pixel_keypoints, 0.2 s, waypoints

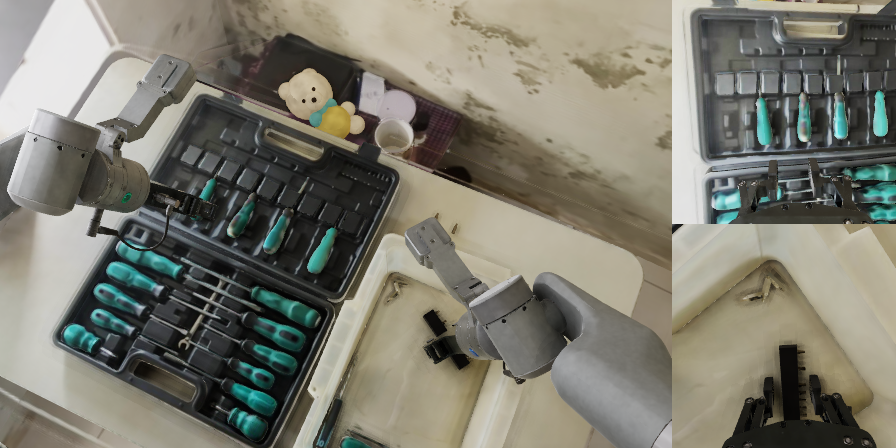R 146 147 945, -11 18 98, 85 -49 19, 34. L -183 -27 901, 28 10 95, 90 31 -30, 29. Camera 953, 0 -35 -94

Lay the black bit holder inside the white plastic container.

R642664489595686490632651491 L301447500372478499336458501
